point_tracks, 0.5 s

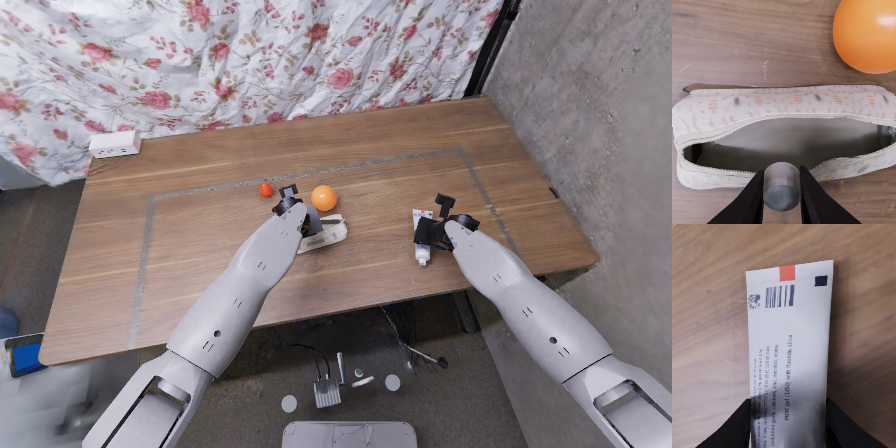R 247 30 931, -11 6 99, 96 28 9, 43. L -88 13 893, 1 14 99, 95 -32 3, 22. Base. Head 0 59. Camera 847, 1 -53 -85
0: (442.6, 233.7, 0.812)
1: (413.6, 231.7, 0.928)
2: (434.6, 238.0, 0.934)
10: (297.7, 222.7, 0.774)
11: (310.8, 226.4, 0.893)
12: (296.0, 231.4, 0.892)
base: (0.000, 0.000, 0.000)
head: (0.000, 1.022)

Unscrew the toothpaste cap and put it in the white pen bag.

0: (442.1, 234.3, 0.813)
1: (414.3, 232.6, 0.929)
2: (433.1, 238.2, 0.934)
10: (298.2, 223.2, 0.776)
11: (307.1, 228.3, 0.896)
12: (300.1, 230.7, 0.895)
